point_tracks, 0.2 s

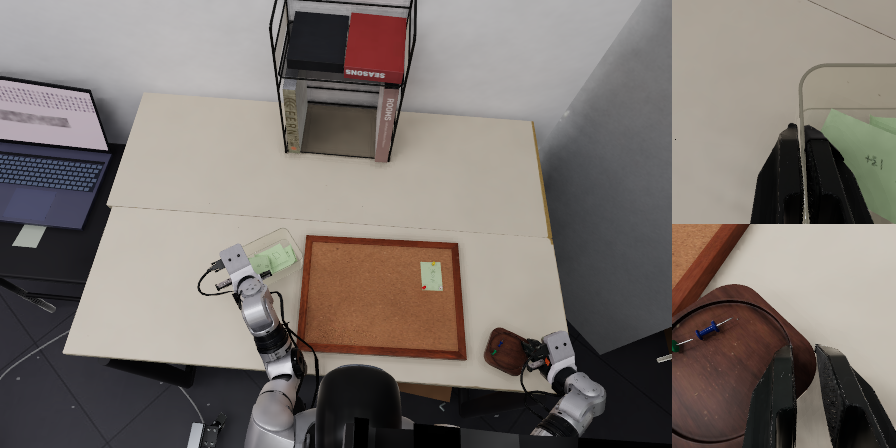R 435 271 1034, -31 -38 87, 93 -29 21, 14. L -233 104 1073, -42 -29 86, 86 -44 27, 2. Camera 1098, 2 -46 -89
0: (568.0, 379.7, 0.929)
1: (521.7, 346.5, 1.030)
2: (534.3, 341.3, 1.037)
10: (249.8, 289.2, 0.970)
11: (241.1, 266.0, 1.076)
12: (232.5, 270.3, 1.070)

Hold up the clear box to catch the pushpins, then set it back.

0: (570.8, 377.7, 0.923)
1: (526.8, 342.4, 1.024)
2: (534.4, 339.2, 1.028)
10: (250.1, 288.0, 0.967)
11: (241.8, 263.9, 1.073)
12: (234.0, 267.8, 1.068)
